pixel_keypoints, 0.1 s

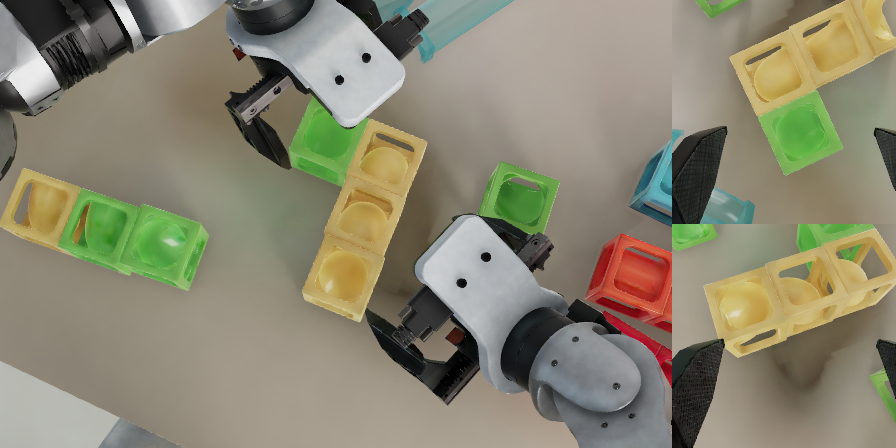R 57 33 621, -54 -37 76, 69 -71 14, 82. L -2 -70 628, 29 52 80, -74 65 -15, 82. Camera 678, 0 -21 -98

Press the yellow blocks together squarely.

R740681474553638474656474478 L432163475438428477551286478
